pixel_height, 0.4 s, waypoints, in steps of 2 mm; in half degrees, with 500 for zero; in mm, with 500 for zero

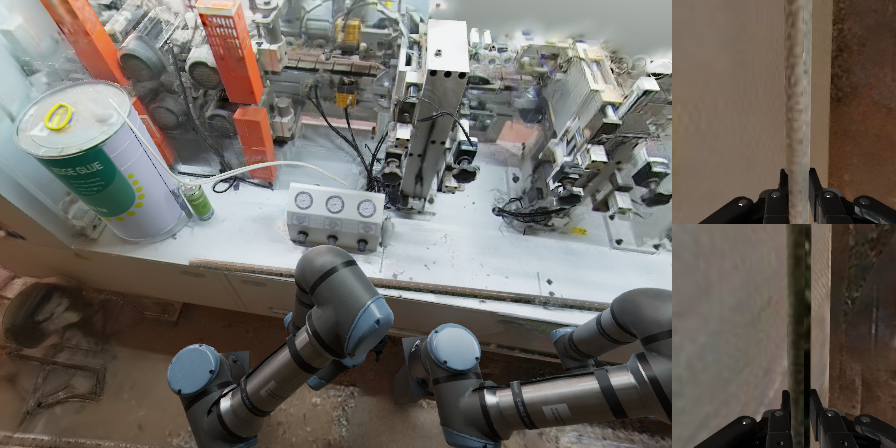R 780 1254 250, 8 86 50, -15 50 -85, 19. L 61 1254 370, 8 86 50, -15 50 -85, 19. Camera 1687, -1 85 53, 100 1 0

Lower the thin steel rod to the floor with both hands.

R550369133501500499481 L355337132501500500481
